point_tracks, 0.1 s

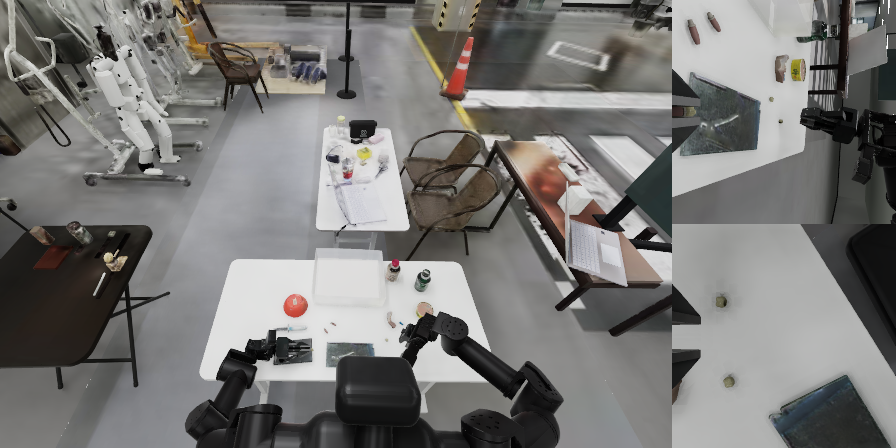R 279 475 1178, -16 54 83, -82 -54 19, 20. L -118 500 1162, 97 9 23, 10 71 -70, 8. Camera 1263, 2 -68 -74
0: (416.8, 335.1, 1.078)
1: (409.5, 344.7, 1.174)
2: (400.9, 338.7, 1.181)
10: (275.8, 349.8, 1.134)
11: (306.5, 353.2, 1.152)
12: (306.3, 346.0, 1.172)

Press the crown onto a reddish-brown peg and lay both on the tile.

0: (416.5, 334.4, 1.105)
1: (414.5, 348.7, 1.186)
2: (405.4, 342.8, 1.201)
10: (265.7, 351.1, 1.134)
11: (295.3, 355.5, 1.170)
12: (295.3, 350.4, 1.184)
